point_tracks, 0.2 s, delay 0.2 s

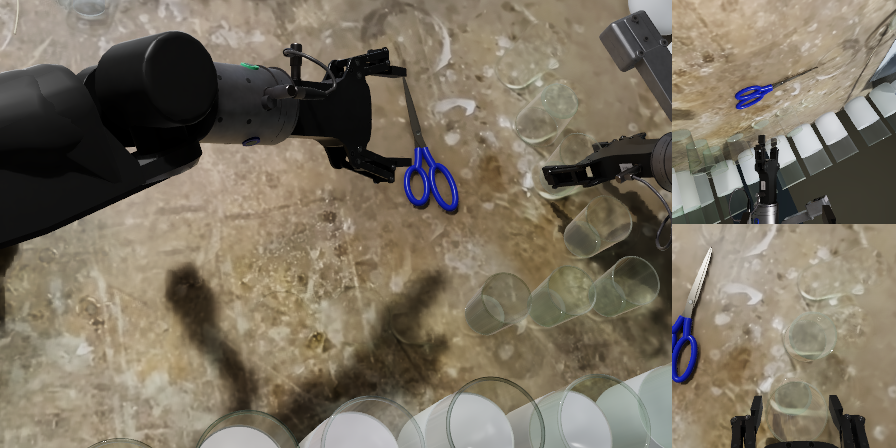R 265 -68 977, -38 -3 92, 86 -37 34, 64. L 49 -92 775, 69 -4 72, -3 -100 -2, 70. Camera 864, 21 -36 -91
0: (657.4, 157.6, 0.866)
1: (549.2, 175.0, 0.963)
2: (608.5, 148.3, 0.991)
10: (291.3, 109.3, 0.689)
11: (391.4, 65.0, 0.774)
12: (394.0, 169.3, 0.776)

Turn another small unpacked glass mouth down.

0: (657.2, 157.6, 0.866)
1: (563.7, 168.3, 0.969)
2: (593.7, 154.8, 0.984)
10: (291.0, 109.3, 0.689)
11: (391.1, 64.8, 0.774)
12: (393.8, 169.5, 0.776)
